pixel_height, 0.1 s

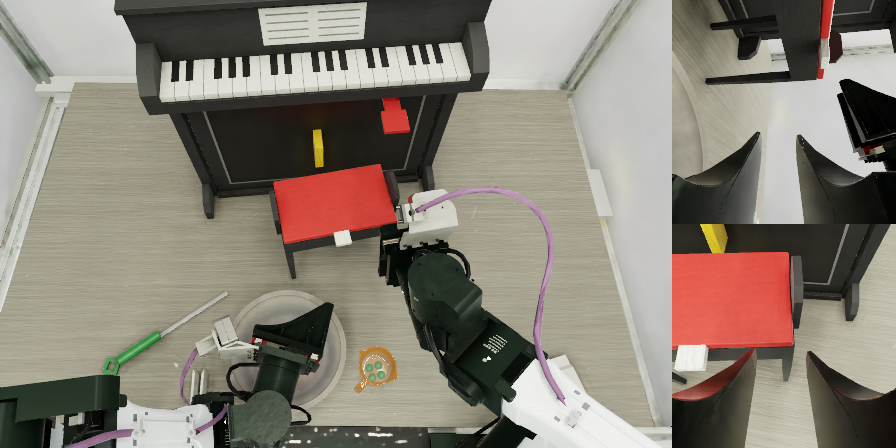R 98 618 287, -18 26 95, 98 -1 18, 40. L -10 694 187, 24 7 97, 15 -99 3, 29. Camera 826, 1 90 43, 100 -2 0

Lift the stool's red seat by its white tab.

R399229213501500501500 L326294156504492484499
